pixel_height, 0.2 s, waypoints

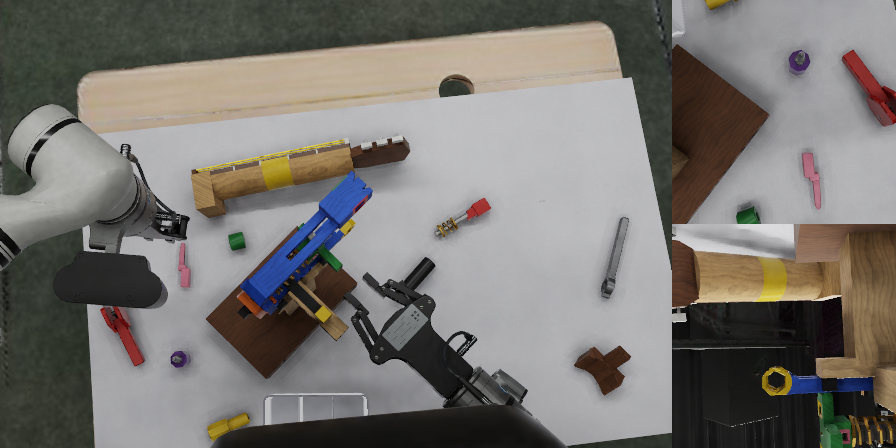R 29 798 81, -72 5 70, -70 -1 -72, 22. L -209 877 160, 0 100 0, -99 0 11, 19. Camera 1018, 0 98 19, 100 0 0

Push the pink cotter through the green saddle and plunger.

R363293219500500500499 L164231127499496500499
